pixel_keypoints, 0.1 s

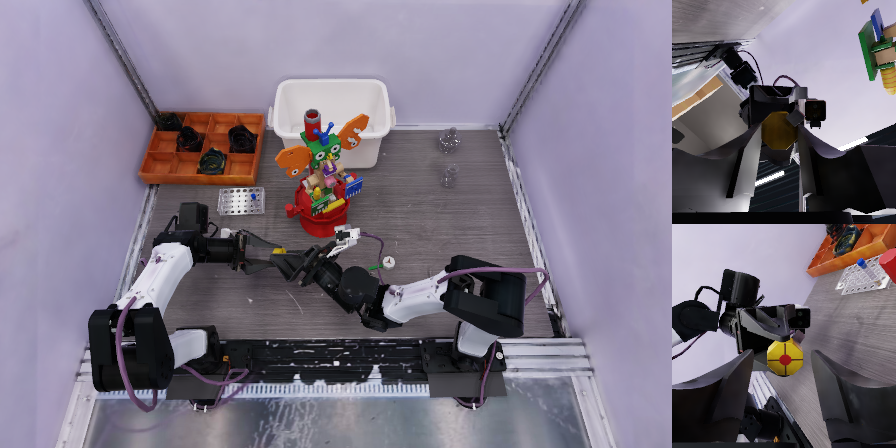R -114 68 844, -71 -65 27, 38 -4 92, 60. L -141 70 858, 91 5 41, 10 -99 -10, 35. Camera 968, 0 -49 -87

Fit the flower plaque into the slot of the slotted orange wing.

R487603503440551505458545504 L384545501439534503437560501
